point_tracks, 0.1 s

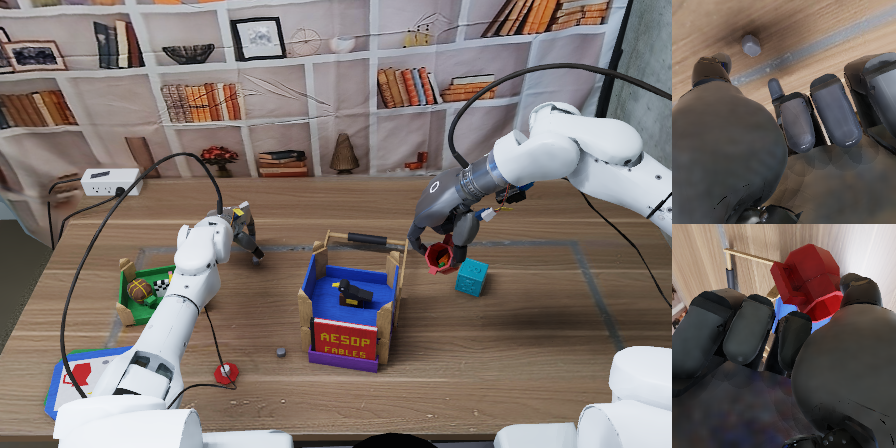R 180 51 945, 28 68 68, 70 34 -63, 42, tips -63 -139 232, -64 -196 232, -28 -136 138, -7 -141 132, 7 -152 120. L -187 58 1283, 13 69 71, -42 -61 67, 44, tips -69 140 222, -68 194 222, -32 148 126, -15 158 120, 5 162 111. Camera 963, -1 -73 -68
0: (431.7, 203.9, 0.863)
1: (428.5, 247.7, 0.964)
2: (459.0, 261.4, 0.925)
3: (-0.063, -0.139, 0.232)
4: (-0.064, -0.196, 0.232)
5: (-0.028, -0.136, 0.138)
6: (-0.007, -0.141, 0.132)
7: (0.007, -0.152, 0.120)
10: (240.7, 212.1, 1.198)
11: (249.2, 240.6, 1.304)
12: (258.3, 258.7, 1.261)
13: (-0.069, 0.140, 0.222)
14: (-0.068, 0.194, 0.222)
15: (-0.032, 0.148, 0.126)
16: (-0.015, 0.158, 0.120)
17: (0.005, 0.162, 0.111)

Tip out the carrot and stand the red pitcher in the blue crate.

0: (442.1, 200.3, 0.867)
1: (445.2, 244.4, 0.963)
2: (464.3, 252.6, 0.939)
10: (240.6, 212.2, 1.198)
11: (249.0, 240.2, 1.305)
12: (258.5, 259.2, 1.260)
13: (-0.068, 0.141, 0.222)
15: (-0.032, 0.148, 0.125)
